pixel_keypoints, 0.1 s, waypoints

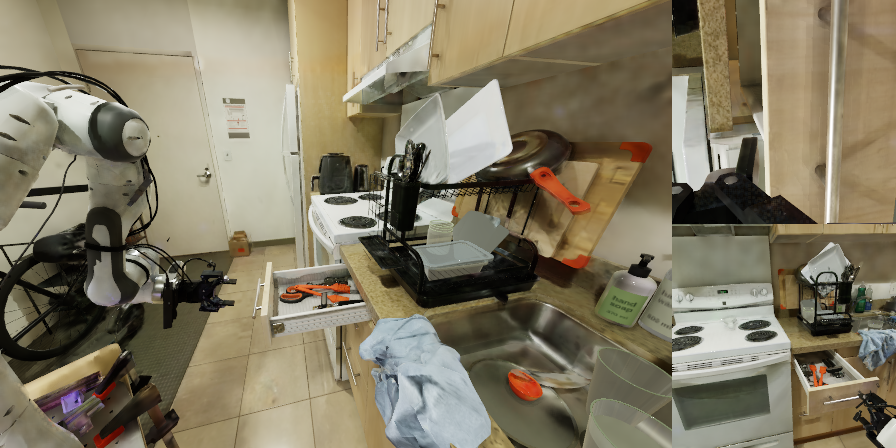R -339 230 744, 95 14 27, -22 93 30, 81. Camera 411, -1 -94 -35

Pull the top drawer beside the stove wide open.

R356588484398569483396611486
